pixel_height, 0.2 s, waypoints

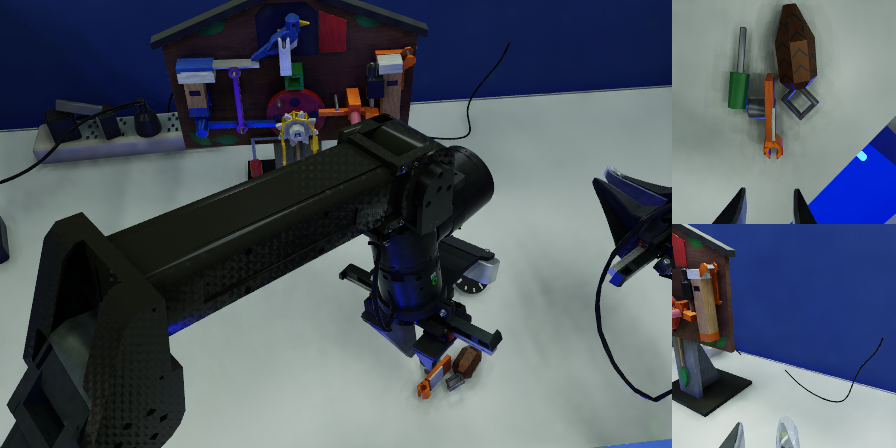R 278 429 450, -59 -9 80, 81 -1 59, 15. L 86 546 322, 19 97 -12, 72 -22 -66, 23. Camera 618, 0 73 68, 100 0 0

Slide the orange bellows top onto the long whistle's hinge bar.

R608187187499500500499 L417360073499501504501
